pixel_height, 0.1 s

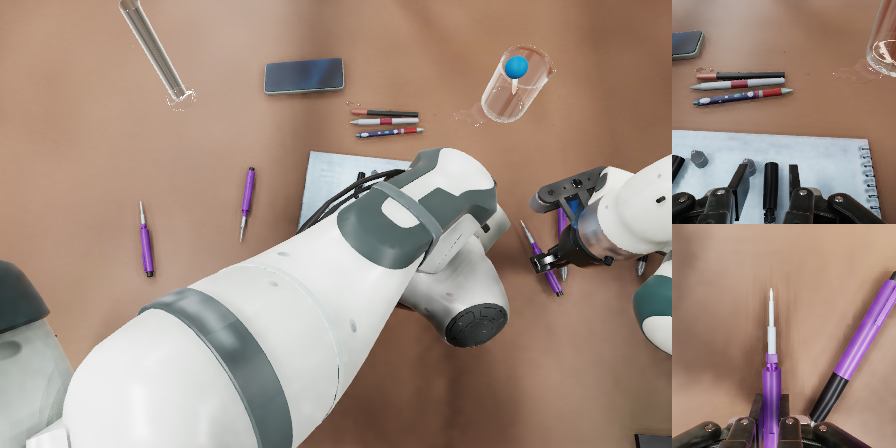R 368 724 181, -1 100 -1, 94 1 33, 14. L 152 688 312, 1 65 76, 100 3 -4, 33. Camera 748, 0 94 33, 100 0 0

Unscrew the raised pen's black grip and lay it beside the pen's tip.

R544266014500500500489 L423183080492512509499
